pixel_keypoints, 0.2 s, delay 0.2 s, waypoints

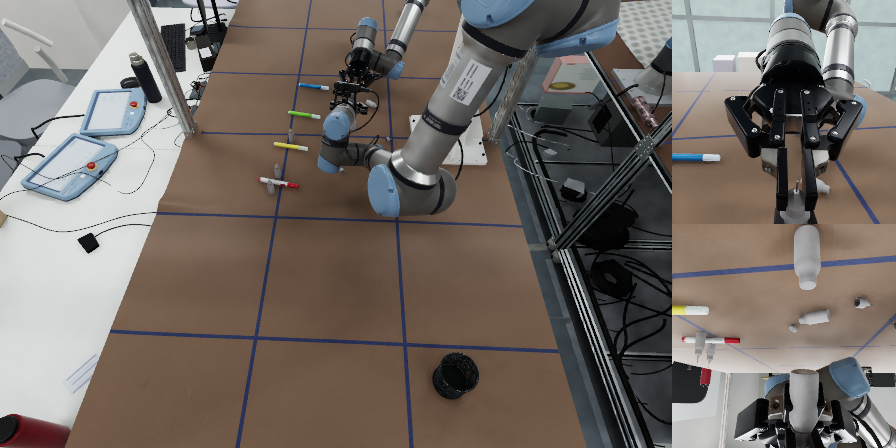R 59 -462 1340, -20 93 -31, 98 17 -13, 15. L 59 -437 1363, 20 -50 84, 98 18 -12, 20. Camera 1006, 0 -57 -82

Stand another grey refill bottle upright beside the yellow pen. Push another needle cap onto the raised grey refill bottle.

R523267501508305503525309500 L510332500519321501513320499
